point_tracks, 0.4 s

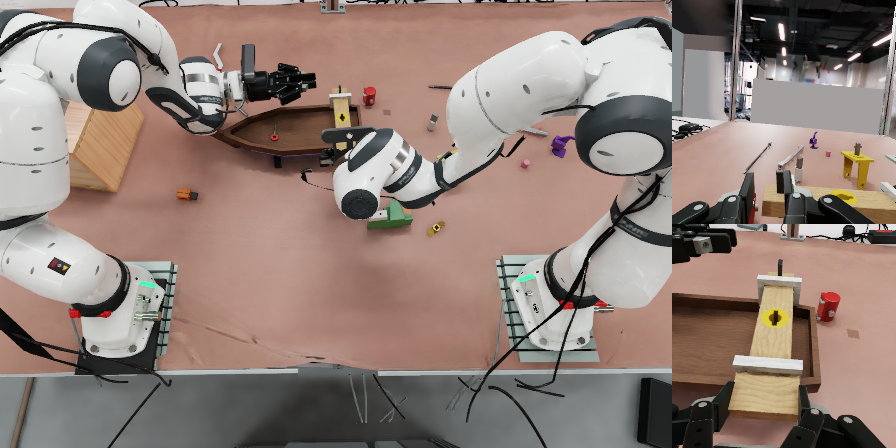R 25 -199 1064, -5 -48 88, 100 -8 1, 57. L -66 -384 1089, 99 -11 0, 9 87 -48, 28. Camera 1027, 0 -37 -93
0: (349.2, 163.9, 0.958)
1: (331.1, 149.1, 1.063)
2: (360.2, 146.9, 1.064)
10: (267.0, 85.6, 1.088)
11: (312.1, 87.3, 1.077)
12: (310.9, 74.6, 1.100)

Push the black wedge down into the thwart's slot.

0: (343.7, 172.6, 0.948)
1: (335.6, 156.3, 1.055)
2: (349.9, 155.8, 1.054)
10: (267.0, 85.6, 1.088)
11: (312.1, 87.3, 1.077)
12: (311.0, 74.6, 1.100)
